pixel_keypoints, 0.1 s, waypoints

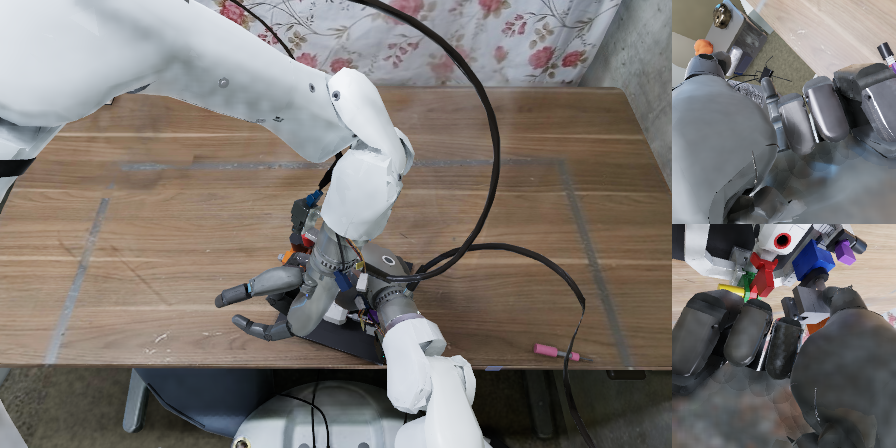R -11 81 797, -50 24 83, -41 78 -47, 21, tips -49 -138 237, -49 -169 238, -18 -133 140, 0 -134 138, 15 -145 126. L -135 108 635, -94 3 33, 29 56 78, 38, tips -64 140 220, -65 188 220, -27 150 121, -12 153 121, 8 162 108. Camera 866, 0 -55 -84

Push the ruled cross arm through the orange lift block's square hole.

R531548489496564487492579499i500500500l500500500 L482627499407639502385608496t500501500i501498500m500500500r500500500
